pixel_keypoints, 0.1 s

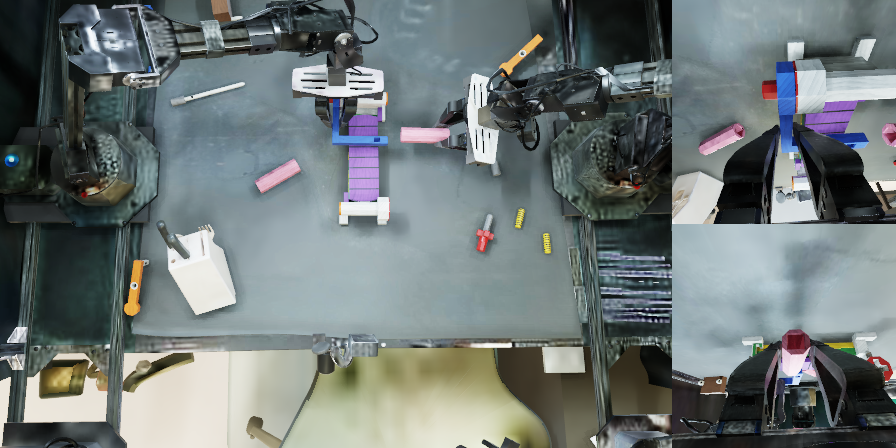R 189 -160 1017, -48 15 86, -2 98 -18, 24. L 0 -185 1019, 0 42 91, 100 2 -1, 11. Camera 1039, -1 -18 -98

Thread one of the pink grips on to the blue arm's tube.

R645341502599363499598379504 L500284500506349500494349500
